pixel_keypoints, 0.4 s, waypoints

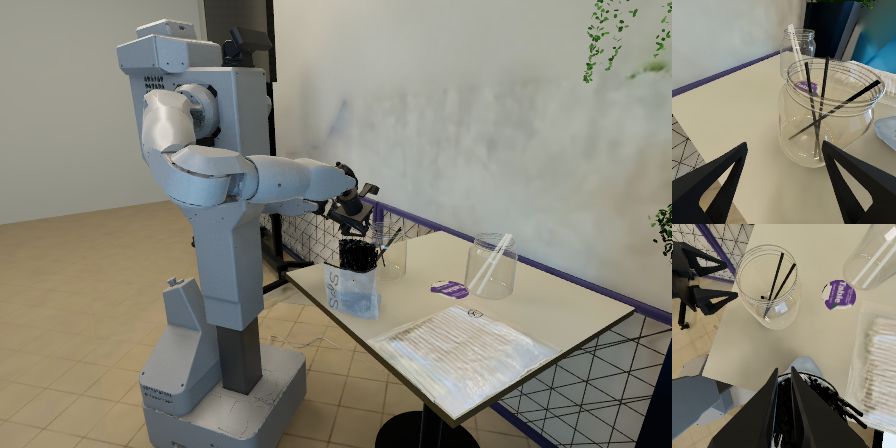R 83 14 1249, 35 65 68, 72 28 -64, 15. L 113 24 1513, 86 48 -17, -35 32 -88, 89. Camera 675, 0 -94 -34

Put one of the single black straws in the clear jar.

R489495391503537394512546381
